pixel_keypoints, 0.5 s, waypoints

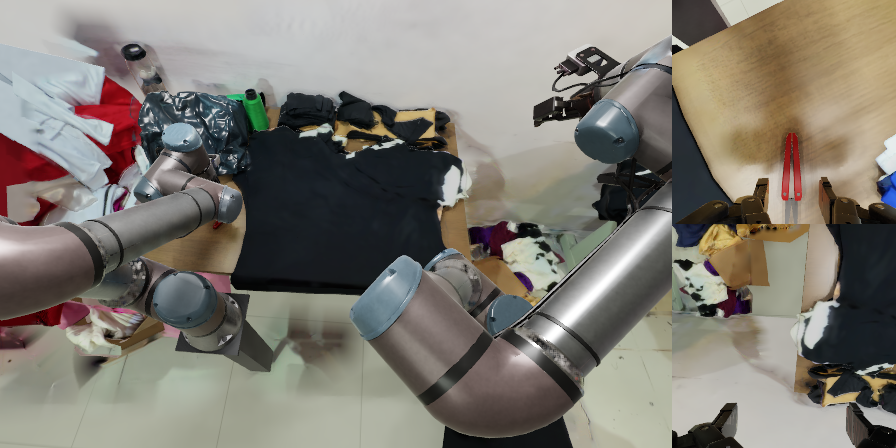R 460 -212 730, 2 0 100, -100 -6 2, 87. L -349 -44 1047, -1 48 88, -85 -47 24, 44. Camera 961, 2 -48 -88

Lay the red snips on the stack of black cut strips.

R761318500748350500693346500 L377455541
